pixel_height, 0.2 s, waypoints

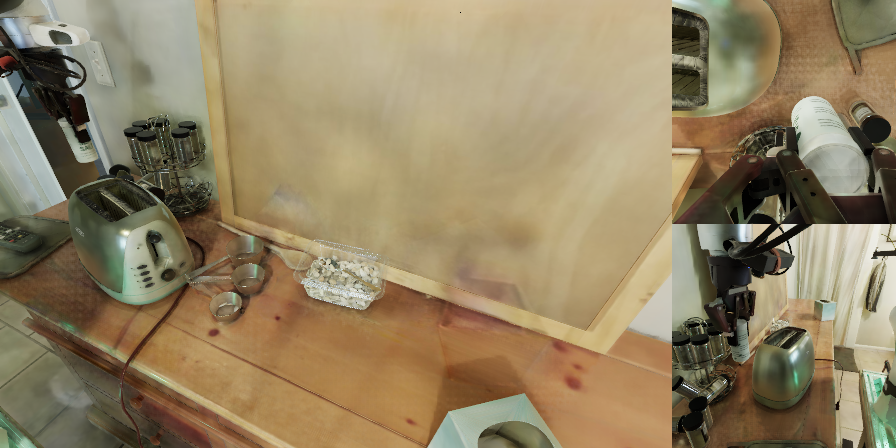R -544 285 687, 4 100 1, -87 3 48, 41. Camera 544, 4 58 81, 100 -6 0

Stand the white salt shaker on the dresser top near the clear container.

R079132276499497504460
